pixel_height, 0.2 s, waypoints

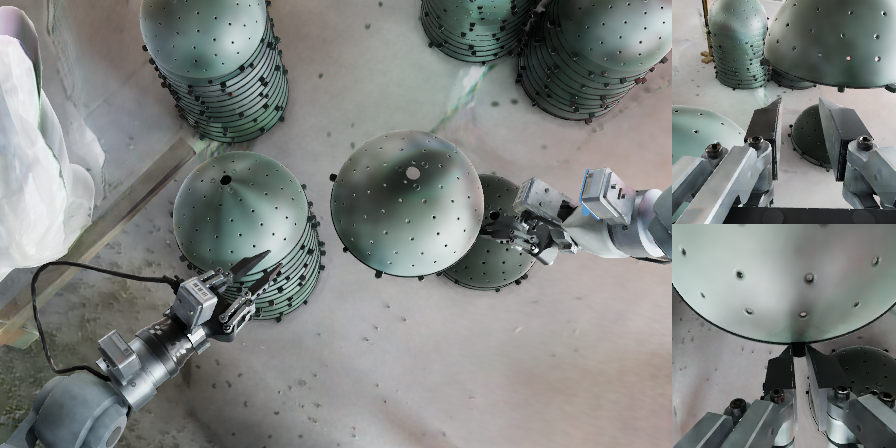R 206 977 246, -59 79 16, 38 10 92, 10. L -87 948 196, 71 24 66, 70 -16 -69, 24. Camera 1332, 0 97 25, 100 0 0

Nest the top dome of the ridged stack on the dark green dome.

R500240345501504500490 L262263392500500501501
